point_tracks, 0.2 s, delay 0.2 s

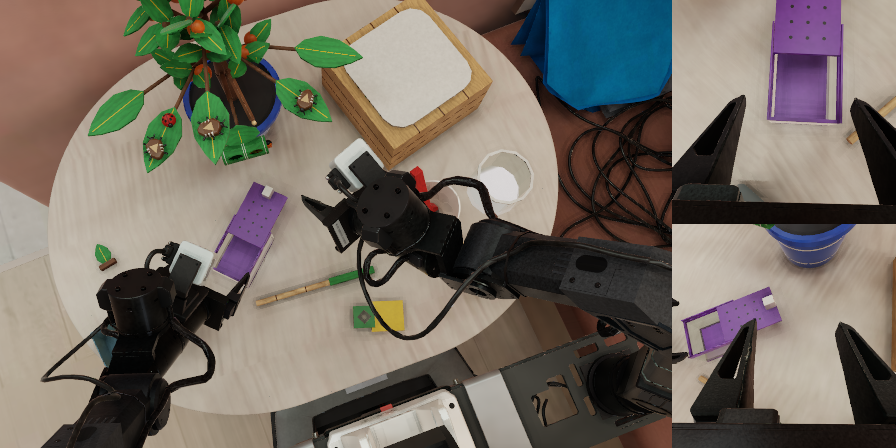R -9 -44 772, -62 -39 68, 72 -63 29, 51. L -163 65 835, 29 -48 82, 91 40 -9, 76. Camera 910, 0 -22 -98
0: (394.3, 226.4, 0.691)
1: (308.7, 206.5, 0.762)
2: (349.1, 172.0, 0.783)
10: (171.5, 326.4, 0.736)
11: (248.3, 285.9, 0.831)
12: (185.7, 257.8, 0.840)

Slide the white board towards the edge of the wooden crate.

0: (461.0, 175.4, 0.657)
1: (359.6, 168.9, 0.730)
2: (421.5, 145.6, 0.775)
10: (128.6, 316.5, 0.717)
11: (183.8, 265.5, 0.823)
12: (134.8, 266.2, 0.826)
